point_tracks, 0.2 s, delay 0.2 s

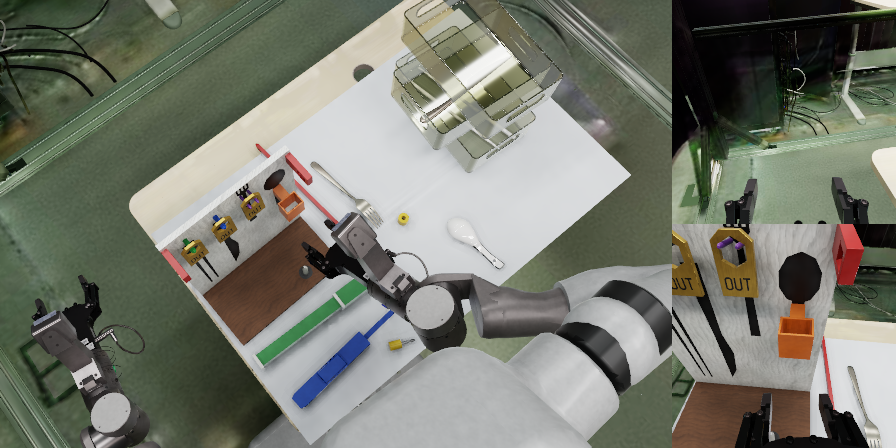R -25 22 1058, -64 -41 64, 68 -69 24, 45. L -463 119 1103, -51 -69 51, 85 -49 19, 70. Camera 1206, 0 -31 -95
0: (370.7, 271.6, 0.980)
1: (306.7, 251.6, 1.050)
2: (334.1, 223.9, 1.065)
10: (85.1, 350.2, 1.042)
11: (87.0, 280.5, 1.111)
12: (37.6, 307.9, 1.095)

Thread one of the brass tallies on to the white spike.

0: (350.8, 275.3, 0.951)
1: (277.6, 246.7, 0.992)
2: (305.9, 215.9, 1.008)
